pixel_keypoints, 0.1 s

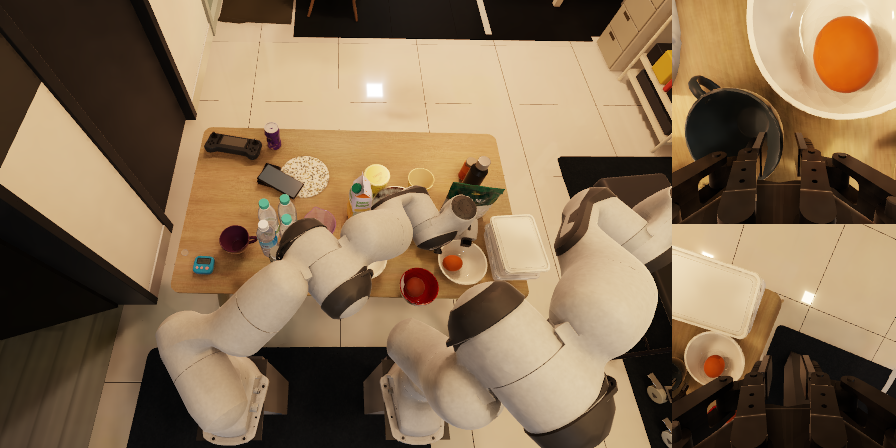R 607 107 959, -1 45 89, 37 83 -41, 26. L 330 54 1301, 1 30 95, -17 94 -29, 24. Camera 1257, 2 -45 -89

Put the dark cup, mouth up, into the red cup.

R774536500736550502749579498 L605510505596536504598514506
